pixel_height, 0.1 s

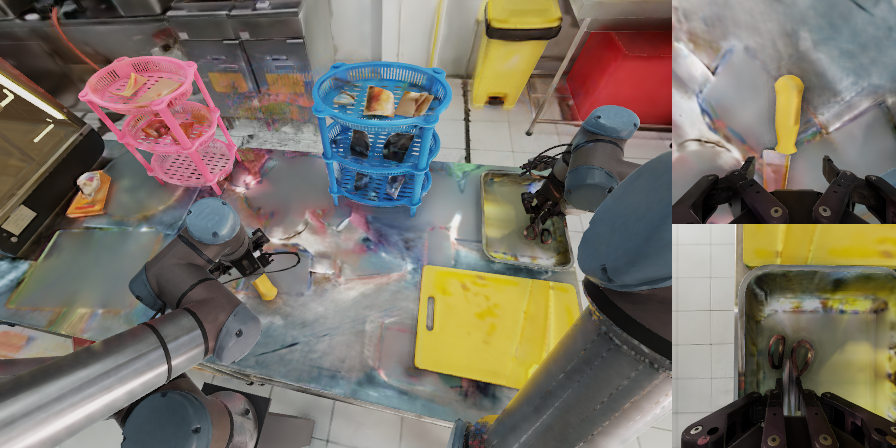R 451 727 455, 0 100 0, -98 0 22, 18. L -306 682 353, -21 94 25, -77 0 -64, 88. Camera 752, -9 83 54, 99 11 0

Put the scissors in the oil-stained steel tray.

R538219024500500500482 L244260069500500500500
